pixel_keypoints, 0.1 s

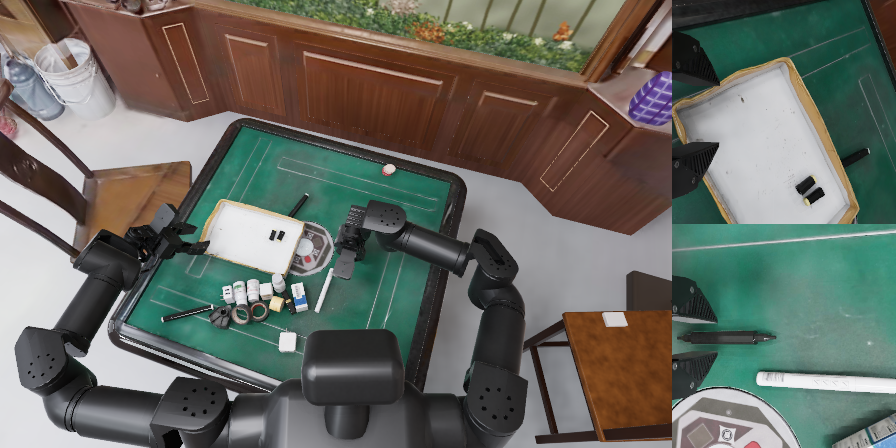R 46 95 1265, 3 37 93, -95 -27 14, 28. L -409 40 1237, 34 -5 94, 70 68 -22, 55. Camera 1207, 1 -49 -87

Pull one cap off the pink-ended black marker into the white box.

R515527500522550500508543500 L320553479357571479344536484
